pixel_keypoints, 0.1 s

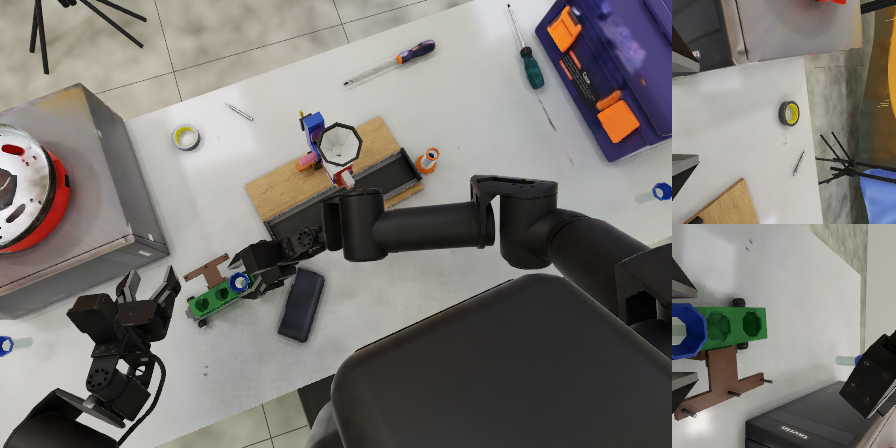R -198 116 796, -79 43 44, -40 -90 17, 55. L -331 93 695, -9 -69 72, 99 -12 1, 60. Camera 893, 0 -19 -98

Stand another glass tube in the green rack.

R457555487417611487407554490 L269680488311589500272601500
